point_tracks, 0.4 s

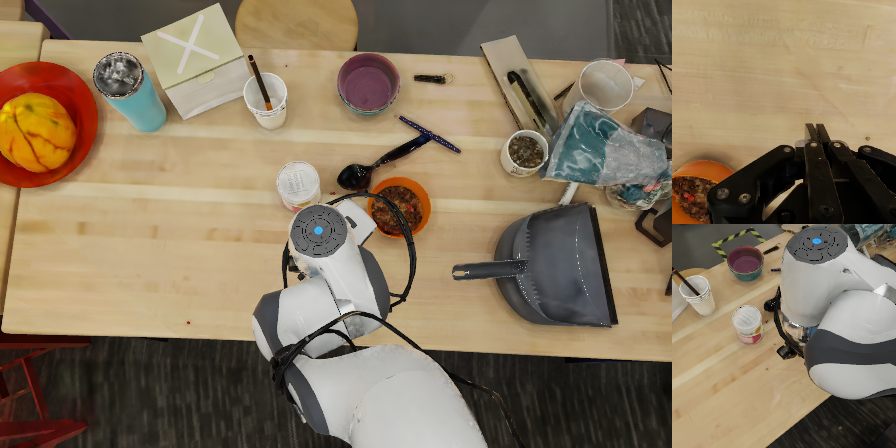R -15 81 1065, 2 21 98, -100 1 1, 4. Camera 1130, 0 -22 -98
0: (325.1, 259.3, 0.948)
1: (334.1, 269.6, 1.065)
2: (320.7, 269.7, 1.065)

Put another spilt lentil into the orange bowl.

0: (376.5, 209.9, 0.932)
1: (378.0, 226.1, 1.049)
2: (366.6, 227.5, 1.049)
